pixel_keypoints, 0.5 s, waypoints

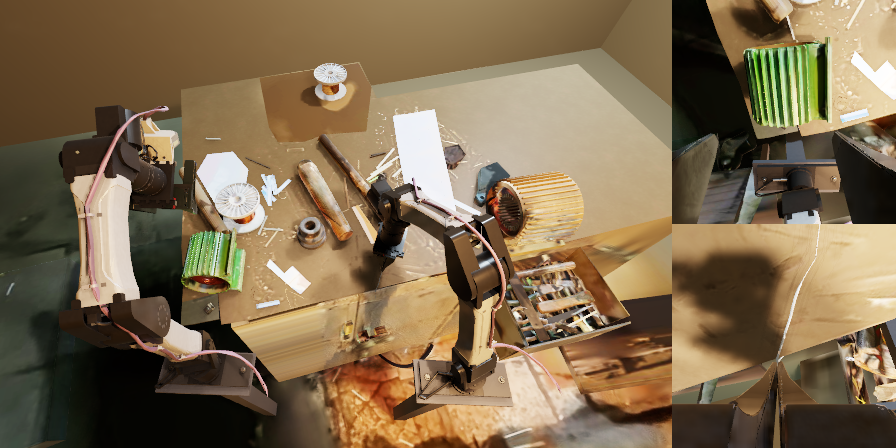R 131 115 959, -3 59 80, 95 27 -17, 0. L -352 -37 749, 2 10 99, 100 2 -2, 87. Camera 1064, 0 -54 -84

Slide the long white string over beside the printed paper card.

R551525501543560500547562502 L307460500363475500315474500
